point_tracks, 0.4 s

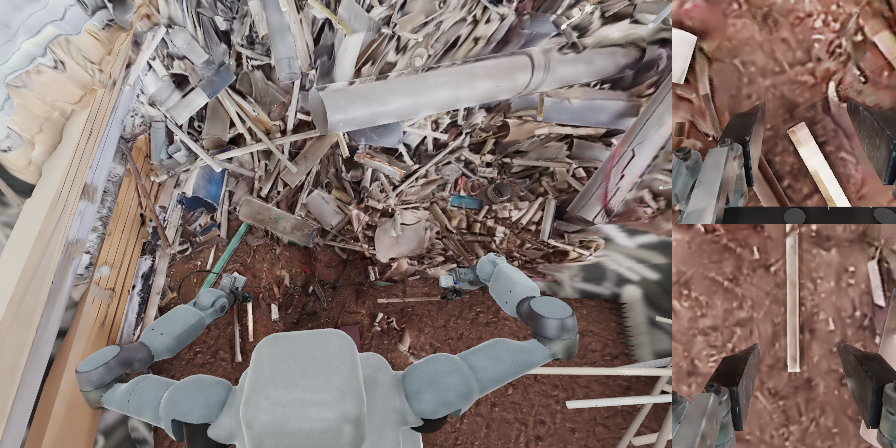R 406 264 1417, -33 40 85, -5 -91 41, 50. L -356 274 1458, 15 6 99, 94 30 -17, 51. Camera 1522, -1 -41 -91
0: (458.9, 283.6, 1.315)
1: (441.4, 300.6, 1.403)
2: (438.4, 282.9, 1.432)
10: (234.8, 296.2, 1.340)
11: (255.5, 295.2, 1.452)
12: (239.7, 289.3, 1.464)

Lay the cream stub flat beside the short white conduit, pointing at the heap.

0: (458.9, 283.6, 1.315)
1: (441.4, 300.6, 1.403)
2: (438.4, 282.8, 1.432)
10: (220.7, 285.9, 1.355)
11: (242.4, 287.9, 1.465)
12: (227.7, 279.7, 1.479)
